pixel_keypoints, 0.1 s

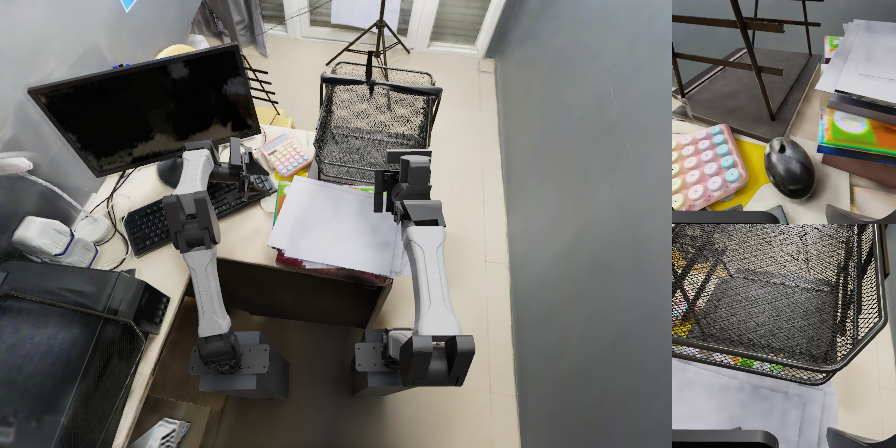R 148 -55 893, -2 -34 94, 100 -1 2, 74. L -213 -121 1105, 92 3 38, 15 88 -45, 73. Camera 984, 1 -46 -89

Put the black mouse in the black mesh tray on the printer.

R569490500 L392440519433461510432424509
